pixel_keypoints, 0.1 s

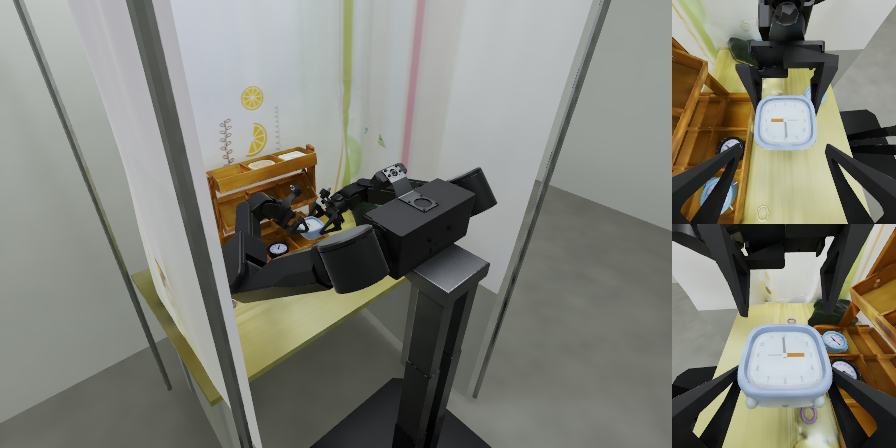R -73 6 1439, -74 64 -20, -58 -46 68, 89. L -130 -5 1387, 58 34 74, 58 47 -66, 97. Base. Camera 1045, 0 -83 -56

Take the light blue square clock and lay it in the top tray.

R504471500486511505473494496 L441481508475513505456487510
